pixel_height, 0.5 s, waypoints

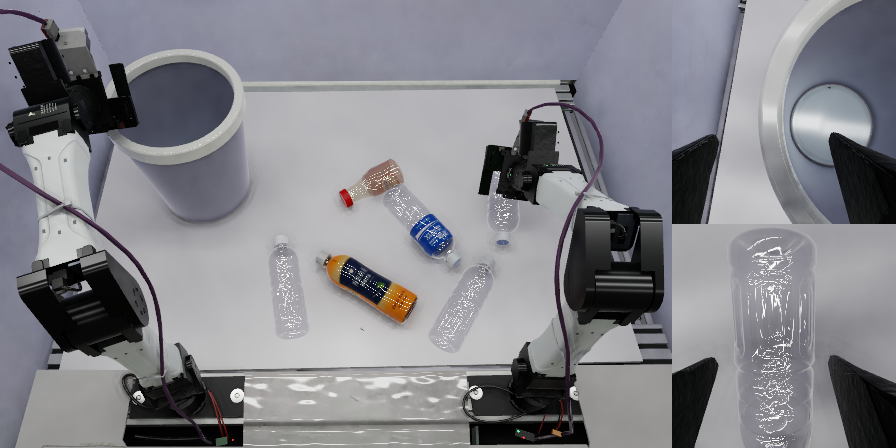R 366 886 589, 9 77 63, 99 1 -15, 86. L -406 661 594, -15 58 80, 98 0 18, 86. Camera 945, 0 87 49, 100 0 0

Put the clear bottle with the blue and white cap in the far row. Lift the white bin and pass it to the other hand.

R501198024489501500460 L111111253503499500461
